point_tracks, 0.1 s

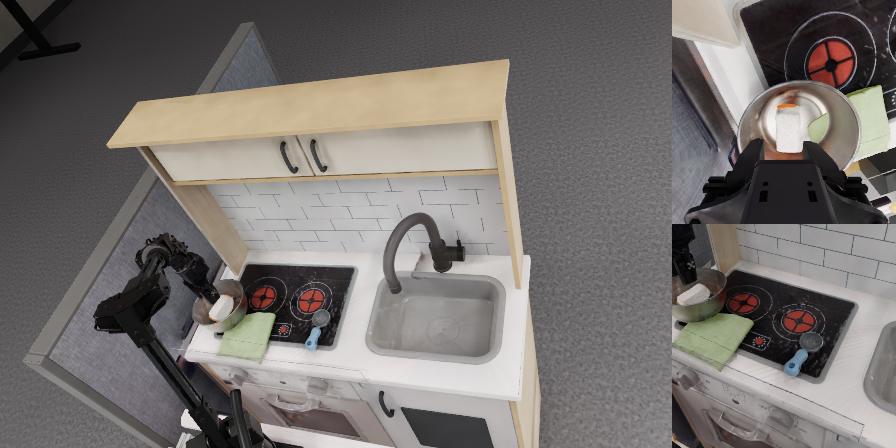R -267 145 1136, 36 68 64, 74 22 -64, 35. Camera 952, -31 -64 -70
0: (174.4, 257.4, 1.059)
1: (198.4, 290.6, 1.154)
2: (214.2, 298.7, 1.119)

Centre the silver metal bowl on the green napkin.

0: (161.6, 250.7, 1.075)
1: (190.9, 286.4, 1.162)
2: (203.2, 291.8, 1.128)
